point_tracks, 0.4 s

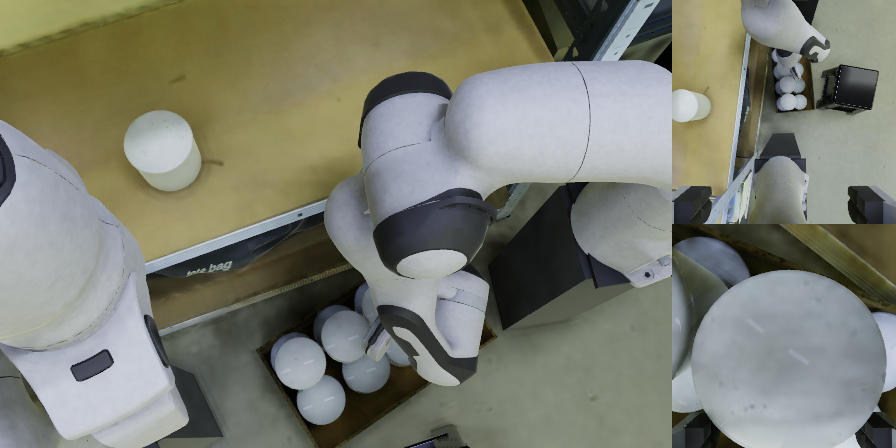R 121 166 1242, 12 33 94, 57 -79 21, 78. L -158 65 507, -2 28 96, 47 85 -24, 78. Camera 1409, 0 -30 -95
0: (399.9, 300.0, 1.130)
1: (387.4, 336.9, 1.232)
2: (416.7, 293.1, 1.252)
10: (66.0, 277.8, 0.392)
11: (150.5, 369.5, 0.495)
12: (99.4, 254.2, 0.519)

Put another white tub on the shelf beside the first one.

0: (399.6, 299.6, 1.129)
1: (390.2, 332.5, 1.234)
2: (414.3, 296.4, 1.250)
10: (66.1, 277.8, 0.392)
11: (150.6, 369.7, 0.495)
12: (99.2, 254.0, 0.519)
